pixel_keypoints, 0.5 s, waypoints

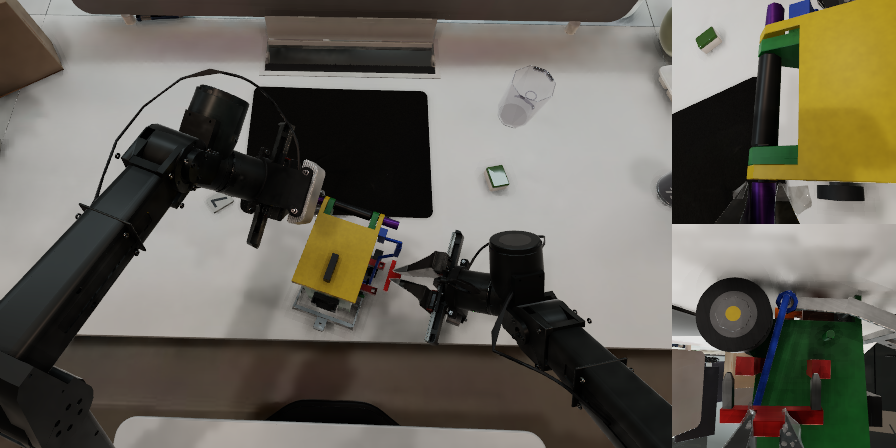R 100 84 679, -81 -9 59, -32 89 -31, 14. L -34 -37 632, 75 21 63, -28 96 2, 12. Camera 756, 0 -35 -94

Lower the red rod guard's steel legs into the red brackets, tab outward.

R628596500554568493551586499 L405428500475471500479452500
